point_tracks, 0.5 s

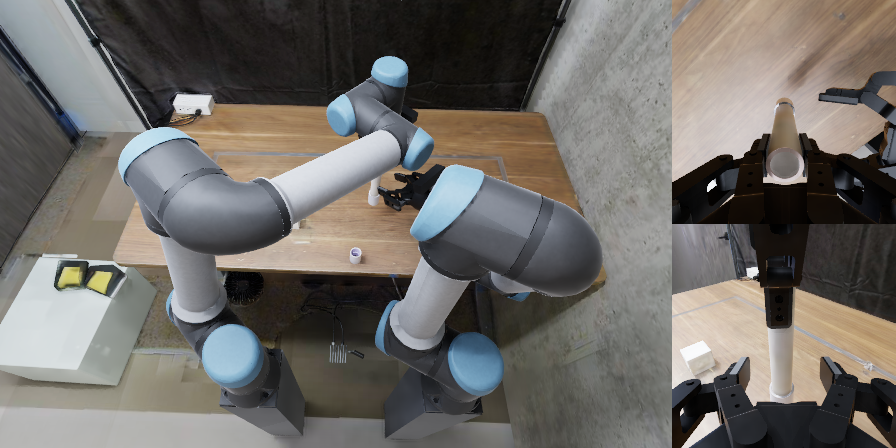R 151 -111 1046, -64 -36 69, 73 -58 37, 62. L 113 -161 1024, 0 54 84, 74 57 -37, 25. Camera 1016, 0 -55 -84
0: (424.9, 197.3, 0.963)
1: (380.3, 191.9, 1.030)
2: (400.1, 176.1, 1.061)
10: (382.3, 131.6, 0.923)
11: (384.2, 169.0, 1.016)
12: (371.4, 160.6, 1.032)

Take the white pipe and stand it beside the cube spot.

0: (424.9, 197.3, 0.963)
1: (380.3, 192.0, 1.030)
2: (400.2, 176.1, 1.061)
10: (383.6, 130.2, 0.929)
11: (381.7, 165.3, 1.025)
12: (375.9, 161.6, 1.033)
